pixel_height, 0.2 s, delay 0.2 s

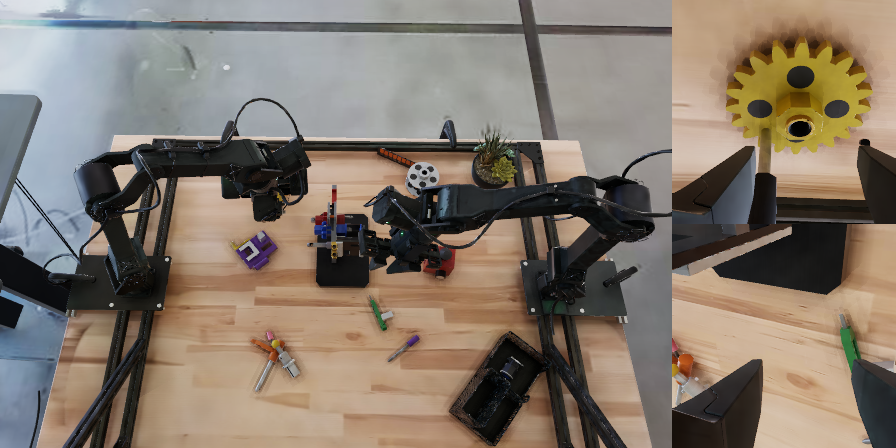R 90 908 306, -44 88 -19, 90 44 -2, 37. L -160 964 527, -3 93 38, -100 -1 -6, 41. Camera 1030, 0 91 41, 100 0 0

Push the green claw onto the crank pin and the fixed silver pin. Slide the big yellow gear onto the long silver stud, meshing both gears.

R387279110482532499501 L269186066500500500501
